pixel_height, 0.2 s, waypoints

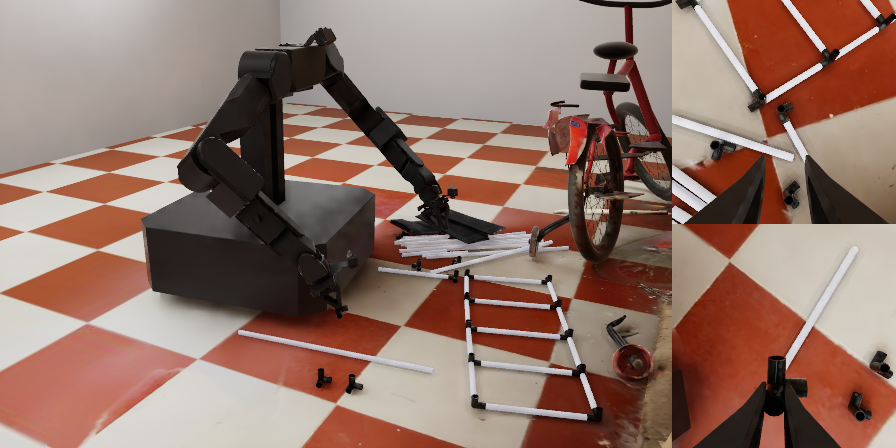R 3 721 1393, 47 87 17, 14 12 -98, 14. L 355 711 1917, 34 81 -48, -71 -12 -69, 31. Base. Camera 878, 0 34 94, 100 0 0

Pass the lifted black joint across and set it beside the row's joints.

R323312143496515511486 L445228149509487501501 B500500500
